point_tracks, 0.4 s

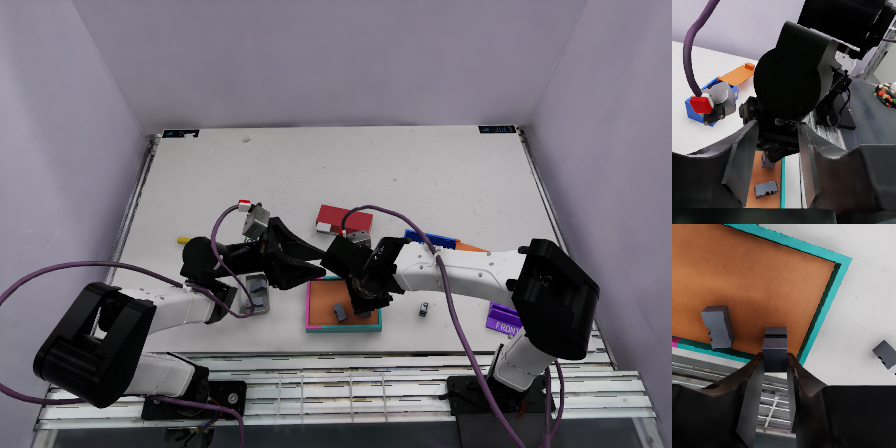R 62 173 868, -7 26 96, 96 -25 14, 20. L -32 68 744, 98 -15 -13, 1 66 -75, 39. Camera 881, -2 -56 -83
0: (374.4, 300.7, 0.752)
1: (356.2, 307.7, 0.865)
2: (374.0, 302.5, 0.870)
10: (256.1, 270.4, 0.759)
11: (318.3, 273.5, 0.722)
12: (319.1, 249.9, 0.766)

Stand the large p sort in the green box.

0: (380.5, 289.3, 0.722)
1: (350.8, 296.0, 0.828)
2: (359.9, 296.3, 0.834)
10: (256.2, 271.0, 0.761)
11: (318.4, 274.3, 0.723)
12: (319.3, 250.8, 0.769)
